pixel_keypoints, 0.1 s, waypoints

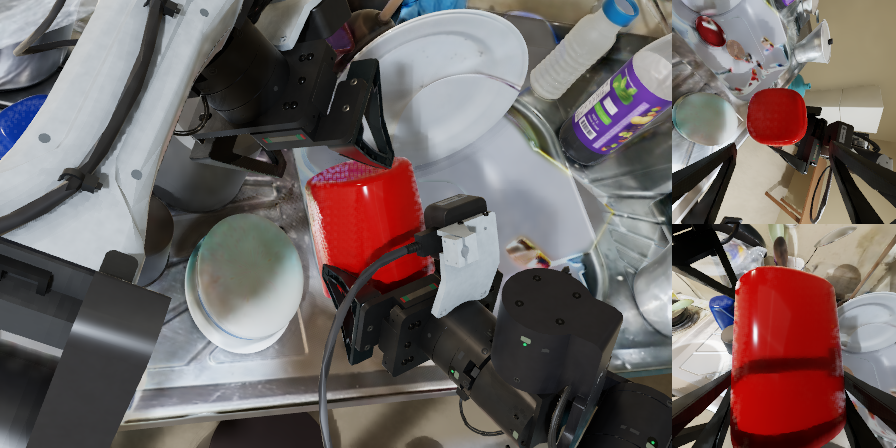R 36 30 646, -57 -54 62, 82 -30 49, 91. L -9 -51 581, 52 46 72, 82 -2 -58, 98. Camera 695, 40 -46 -79

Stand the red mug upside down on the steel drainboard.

R640689500509575516575534485 L400251504565379513432391510
